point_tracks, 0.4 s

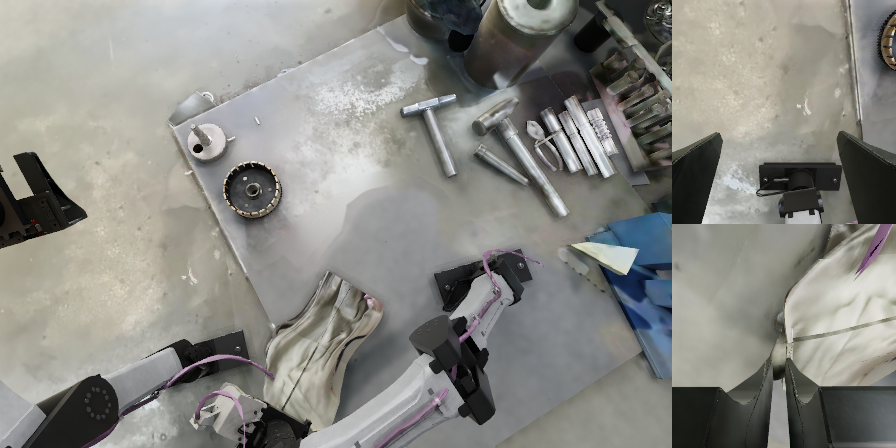R -92 358 591, -31 13 94, 51 -81 28, 9. L -423 -7 485, -13 -26 96, 96 -28 5, 87. Camera 784, 0 -18 -98
0: (298.1, 461.0, 0.478)
1: (280.1, 432.5, 0.587)
2: (289.0, 416.7, 0.595)
10: (-29.5, 246.2, 0.370)
11: (83.1, 209.2, 0.487)
12: (9.9, 229.9, 0.482)

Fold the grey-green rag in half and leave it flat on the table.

0: (297.0, 451.7, 0.513)
1: (284.0, 418.4, 0.626)
2: (289.8, 408.4, 0.630)
10: (-29.6, 246.2, 0.370)
11: (83.0, 209.1, 0.487)
12: (9.8, 229.9, 0.482)
